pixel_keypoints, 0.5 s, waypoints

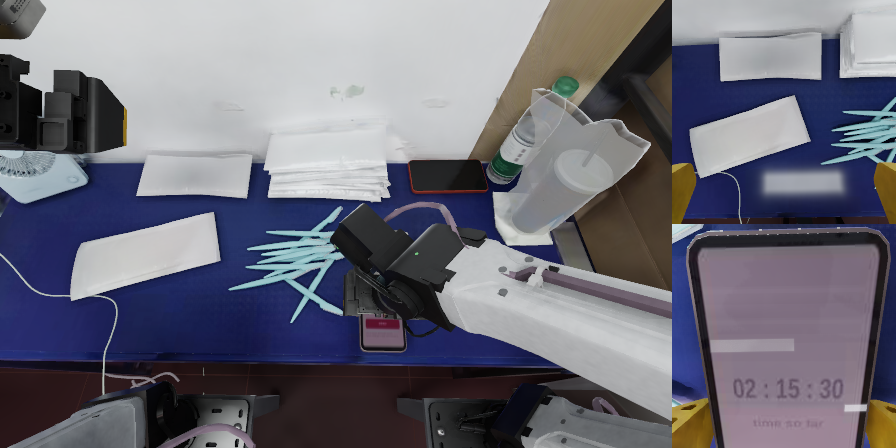R 75 122 511, -3 32 95, 100 3 3, 74. L -267 -91 299, 1 -2 100, 100 3 -1, 94. Camera 549, -1 -46 -89

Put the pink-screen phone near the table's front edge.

R561610553524620545574622536 L094269500
